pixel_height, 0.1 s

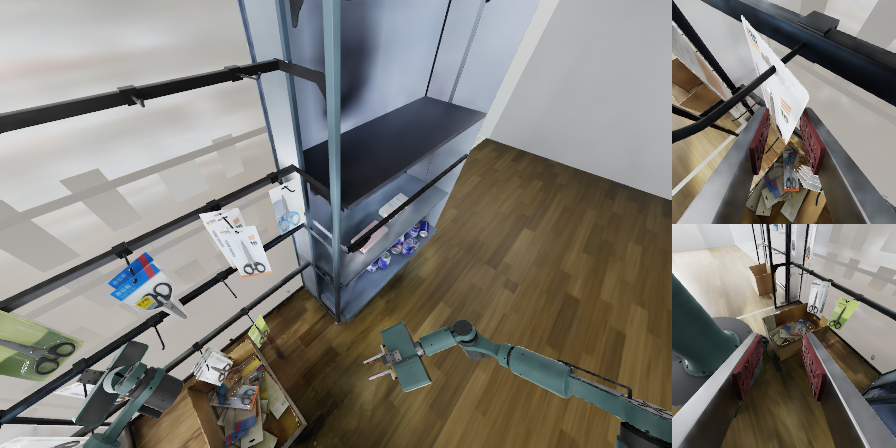R 97 763 140, -85 48 -23, -26 0 96, 30. L -597 701 102, -74 67 8, 11 1 99, 23. Base. Camera 1383, 0 73 68, 100 0 0

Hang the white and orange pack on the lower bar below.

R371369620500500500499 L103382682500500500499 B500500500
